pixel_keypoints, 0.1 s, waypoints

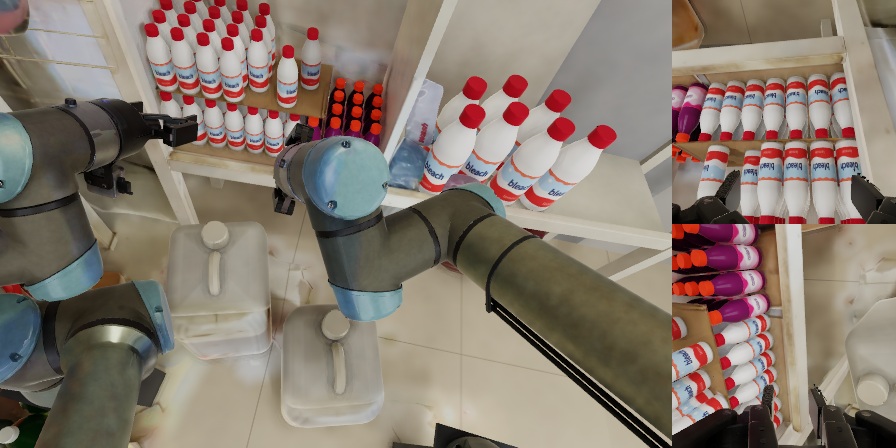R -90 -94 632, -33 -16 93, -26 96 8, 32. L -275 -179 614, 14 -41 90, -96 -26 3, 88. Camera 1201, 14 -47 -87

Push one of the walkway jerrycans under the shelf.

R464565490450534498453551497 L299367495
